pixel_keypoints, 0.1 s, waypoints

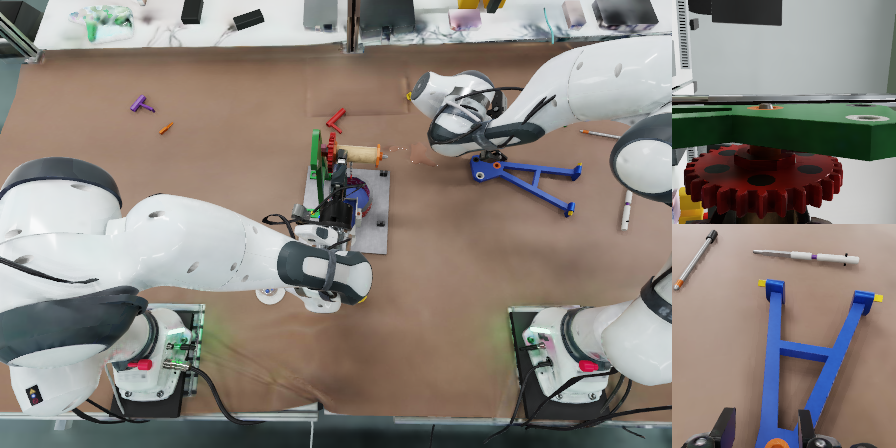R 476 -207 952, 81 32 49, -17 93 -33, 41. L 17 -156 783, 12 -98 16, -5 -17 -99, 36. Camera 930, -3 -33 -94

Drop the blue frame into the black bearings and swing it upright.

R642368518668380516668410512 L502475499508399523507404478
